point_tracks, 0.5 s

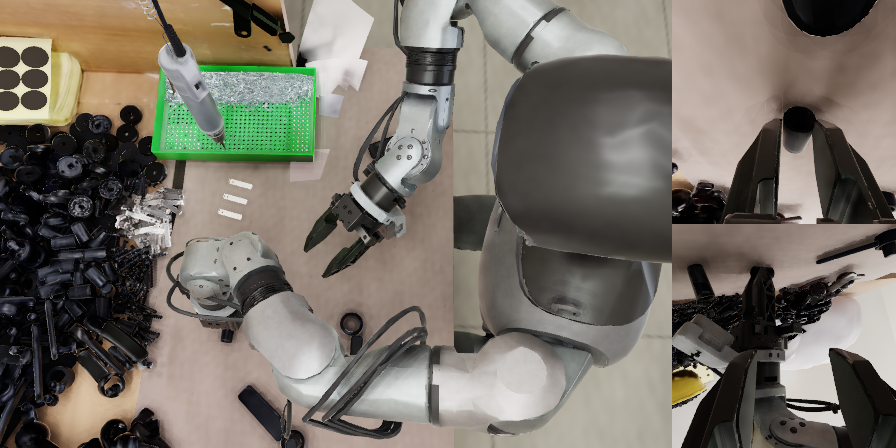R -21 43 656, -65 70 31, 54 70 -47, 38. L -151 141 727, -3 54 84, 100 8 -2, 17. Camera 756, 0 -24 -97
0: (383.2, 190.2, 0.619)
1: (307.6, 241.9, 0.669)
2: (331.6, 275.5, 0.642)
10: (213.6, 287.6, 0.626)
11: (241.2, 325.8, 0.726)
12: (215.2, 323.6, 0.727)

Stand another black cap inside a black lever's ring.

0: (383.2, 190.2, 0.619)
1: (307.3, 241.5, 0.670)
2: (331.9, 275.9, 0.642)
10: (211.3, 287.1, 0.610)
11: (235.2, 325.5, 0.711)
12: (220.8, 324.4, 0.712)
